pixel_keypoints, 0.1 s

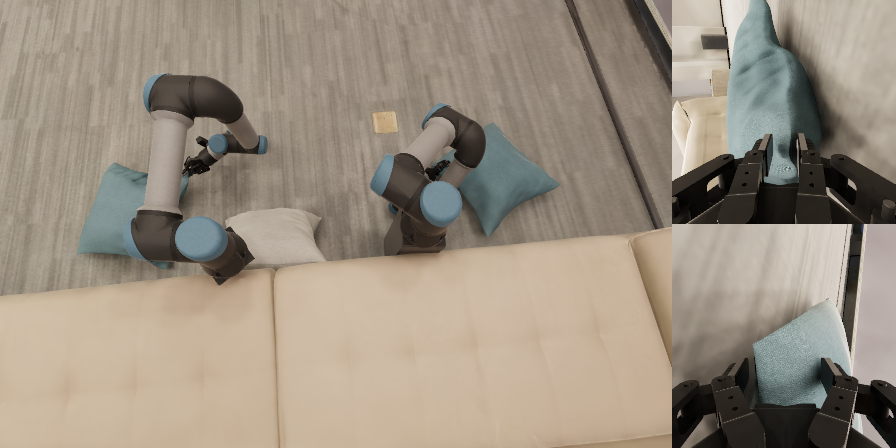R 488 -255 1607, 75 -39 54, 33 -49 -80, 62. L -662 -226 1568, -82 53 20, 33 15 93, 22. Camera 1534, 0 -30 -95

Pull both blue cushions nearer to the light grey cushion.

R585426501597419494604409510 L377396503358420497356418510
